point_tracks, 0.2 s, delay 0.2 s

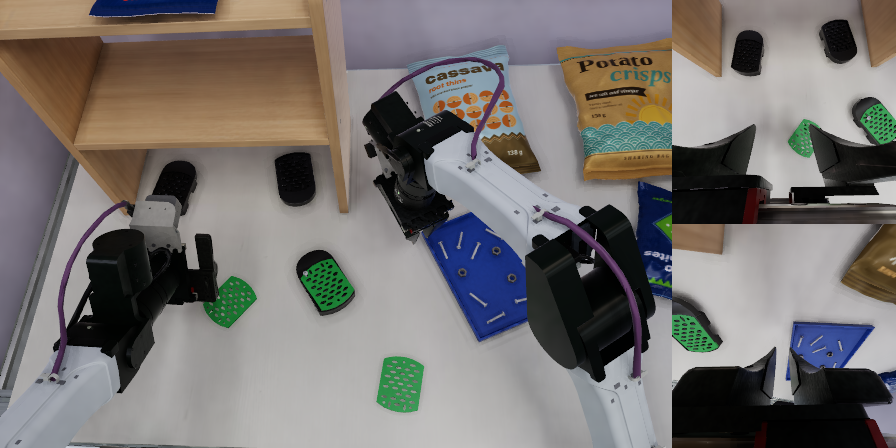R 128 11 879, 2 29 96, 90 -42 11, 19. L -228 61 857, 11 -45 89, 99 4 -10, 83. Camera 852, -8 -46 -88
0: (428.9, 206.6, 0.764)
1: (406.9, 236.7, 0.876)
2: (429.2, 226.0, 0.881)
10: (154.5, 310.7, 0.751)
11: (218.8, 265.9, 0.852)
12: (153.2, 262.7, 0.862)

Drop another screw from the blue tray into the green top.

0: (447.2, 196.6, 0.774)
1: (432.7, 247.0, 0.871)
2: (456.2, 237.8, 0.875)
10: (154.5, 310.7, 0.751)
11: (218.8, 266.0, 0.852)
12: (153.2, 262.7, 0.862)
